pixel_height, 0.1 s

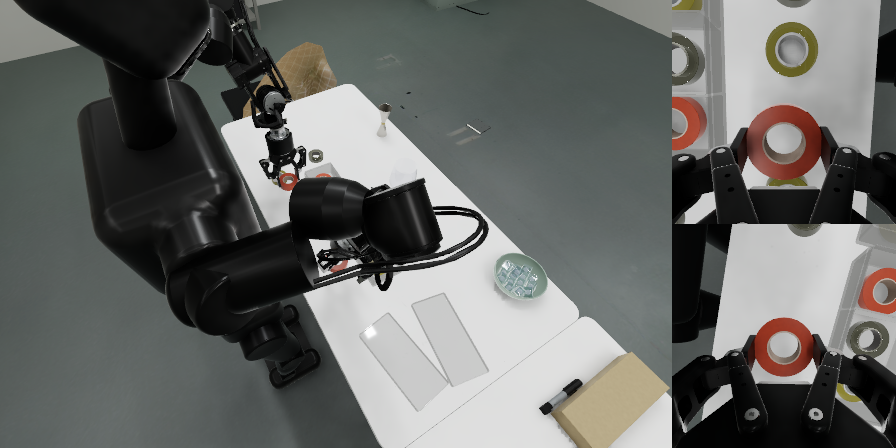R 2 765 418, -18 97 18, 75 2 66, 59. L -146 770 700, 7 98 -16, -88 -1 -47, 60. Camera 846, 0 82 57, 100 0 0

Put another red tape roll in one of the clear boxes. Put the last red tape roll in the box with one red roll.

R347238095502511499459 L303171095501501498459
